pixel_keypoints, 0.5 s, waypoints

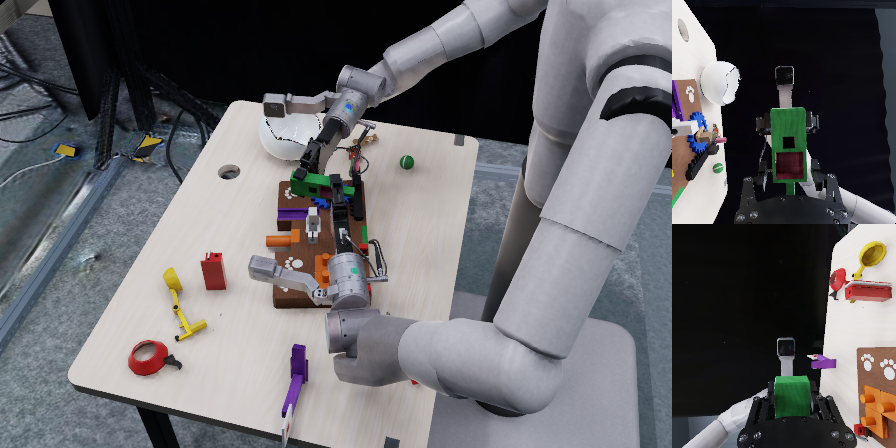R -57 -74 1158, -43 74 -53, -2 57 82, 40. L -1 -51 1143, -12 -81 57, 2 -57 -82, 55. Camera 984, 0 -69 -72

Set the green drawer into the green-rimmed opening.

R497365500466429514467440486 L508540503500430503499471503
